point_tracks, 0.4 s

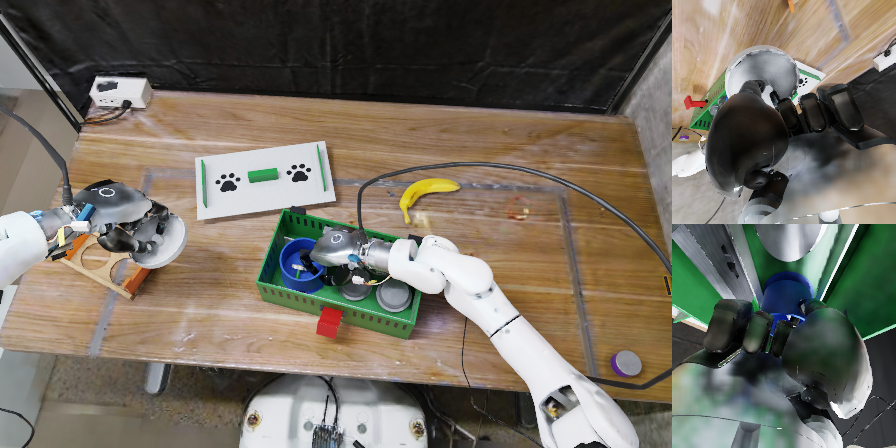R -39 112 1033, -27 51 81, 66 72 -23, 2, tips -22 -155 233, -22 -164 233, -7 -144 142, 13 -146 137, 32 -150 128. L -321 26 874, 17 49 86, 23 -87 44, 13, tips -30 157 228, -32 179 230, -12 153 144, 5 159 133, 24 162 123. Camera 1038, 0 -46 -89
0: (332.9, 250.4, 0.935)
1: (314.4, 273.2, 1.035)
2: (321.1, 280.8, 1.030)
3: (-0.022, -0.155, 0.233)
4: (-0.022, -0.164, 0.233)
5: (-0.007, -0.144, 0.142)
6: (0.013, -0.146, 0.137)
7: (0.032, -0.150, 0.128)
10: (120.4, 203.5, 0.771)
11: (160.7, 230.4, 0.881)
12: (153.4, 246.6, 0.867)
13: (-0.030, 0.157, 0.228)
14: (-0.032, 0.179, 0.230)
15: (-0.012, 0.153, 0.144)
16: (0.005, 0.159, 0.133)
17: (0.024, 0.162, 0.123)

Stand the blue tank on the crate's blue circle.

0: (332.8, 253.2, 0.946)
1: (314.7, 275.9, 1.045)
2: (320.8, 282.9, 1.041)
10: (120.4, 203.4, 0.771)
11: (159.2, 233.5, 0.878)
12: (154.8, 243.3, 0.870)
